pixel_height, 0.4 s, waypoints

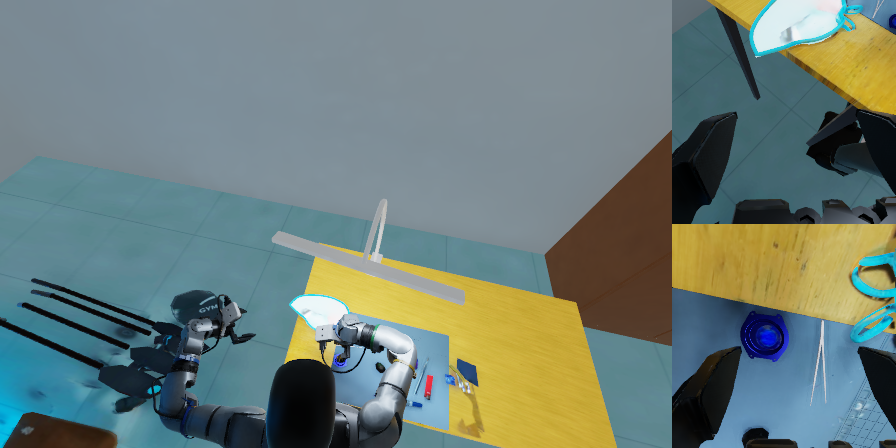R 33 1037 306, -12 99 -9, 4 9 99, 82. L -262 946 350, 67 64 37, 50 -2 -87, 82. Camera 1079, 1 78 62, 100 -2 0

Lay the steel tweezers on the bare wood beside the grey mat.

R348341044509497485500 L248323133500501501500
